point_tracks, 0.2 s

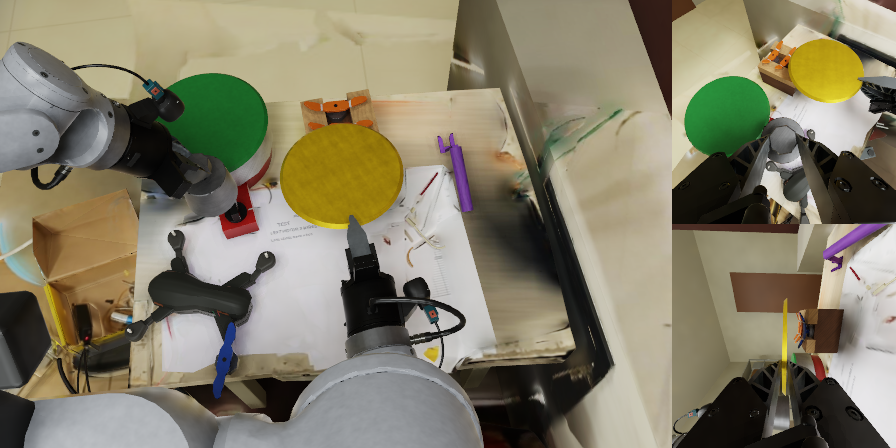R 22 0 819, -18 -87 46, 8 46 89, 5. L -180 -69 806, 42 13 90, 62 68 -38, 31. Camera 876, -7 -43 -90
0: (372.2, 310.8, 0.764)
1: (352.3, 219.8, 0.808)
2: (353.4, 228.6, 0.830)
10: (126.7, 147.4, 0.698)
11: (205.2, 182.6, 0.796)
12: (183.6, 156.7, 0.816)

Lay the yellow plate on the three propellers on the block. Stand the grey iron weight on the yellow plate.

0: (369.8, 264.0, 0.788)
1: (350.7, 177.8, 0.831)
2: (351.6, 185.2, 0.849)
10: (127.6, 142.7, 0.692)
11: (200.9, 169.3, 0.795)
12: (192.4, 159.0, 0.803)
